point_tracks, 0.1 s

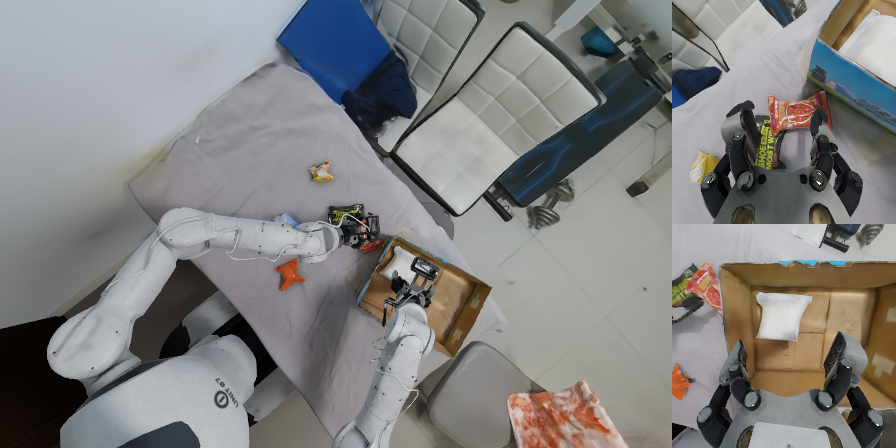R 229 171 979, 24 -37 90, 89 45 -5, 110. L 104 12 1048, 71 -16 68, 14 99 9, 71. Camera 1146, -1 -8 -100
0: (410.3, 304.2, 0.871)
1: (392.3, 270.7, 0.982)
2: (431.1, 290.5, 0.976)
10: (342.3, 234.4, 0.966)
11: (370.1, 241.3, 1.052)
12: (366.4, 213.7, 1.044)

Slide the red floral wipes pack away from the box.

0: (410.9, 304.4, 0.871)
1: (392.9, 271.0, 0.982)
2: (432.1, 291.0, 0.975)
10: (343.7, 233.8, 0.968)
11: (372.0, 240.1, 1.053)
12: (367.5, 212.8, 1.046)
